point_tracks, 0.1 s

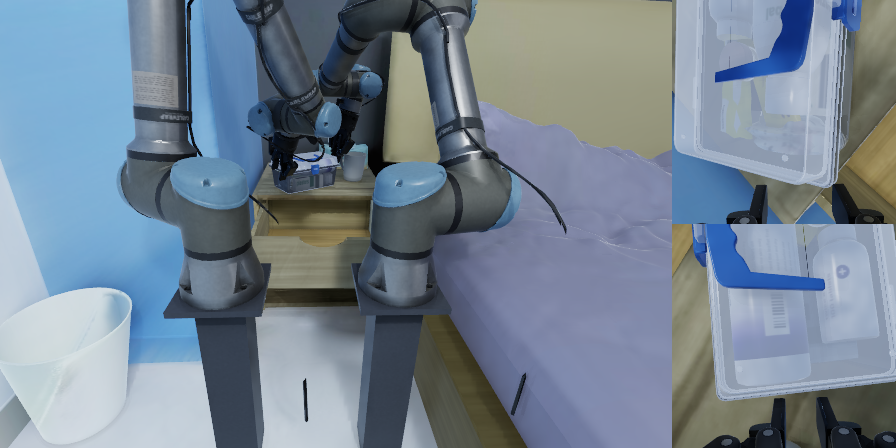R -3 -239 1270, -29 90 34, -54 -44 72, 23. L -183 -167 1109, -28 59 76, 55 75 -37, 47. Camera 375, 3 -92 -40
0: (344.8, 126.6, 1.230)
1: (338.3, 160.8, 1.255)
2: (332.0, 157.1, 1.286)
10: (285.1, 143.4, 1.017)
11: (284.0, 179.2, 1.096)
12: (273.8, 164.8, 1.121)

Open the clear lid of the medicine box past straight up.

0: (349.3, 126.0, 1.220)
1: (338.6, 159.4, 1.249)
2: (332.9, 154.7, 1.280)
10: (291.6, 146.4, 1.006)
11: (289.2, 180.1, 1.093)
12: (276.8, 165.1, 1.108)
